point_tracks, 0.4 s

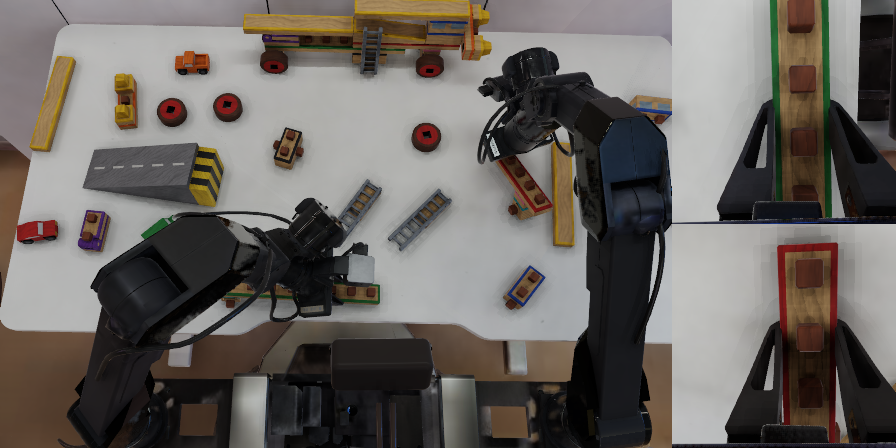R 290 -127 1018, -5 17 98, 95 -31 10, 31. L 3 109 942, 47 33 82, -3 93 -36, 31. Camera 954, 0 -32 -95
0: (528.4, 128.8, 0.900)
1: (488.9, 155.6, 1.015)
2: (515.8, 147.0, 1.021)
10: (299.3, 272.5, 0.844)
11: (337.4, 307.3, 0.933)
12: (338.1, 276.3, 0.951)

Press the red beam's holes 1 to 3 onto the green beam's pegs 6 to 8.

0: (528.6, 128.7, 0.900)
1: (497.2, 152.9, 1.017)
2: (507.7, 149.6, 1.019)
10: (301.4, 267.5, 0.837)
11: (342.3, 290.3, 0.932)
12: (342.5, 278.0, 0.938)
